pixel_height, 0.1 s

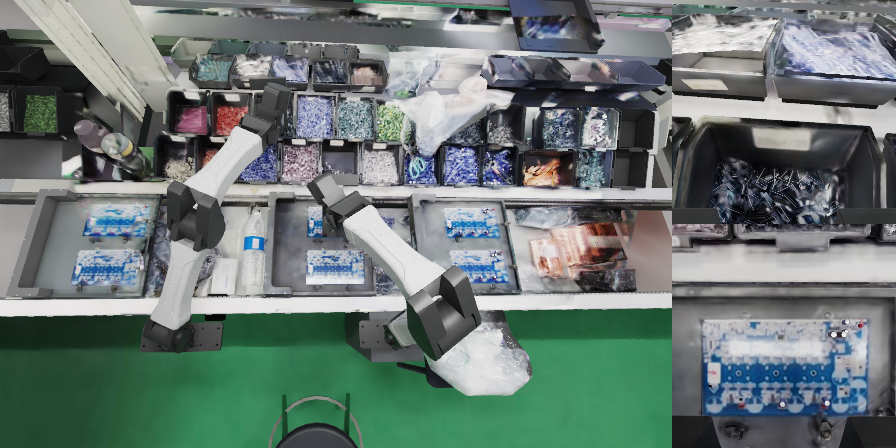R 47 777 226, 0 95 32, 100 -1 1, 24. L -133 777 574, -8 60 80, 99 0 10, 18. Camera 956, 6 95 31, 100 -6 0

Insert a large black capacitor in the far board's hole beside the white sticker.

R336233179500500500499 L278122182500501500501
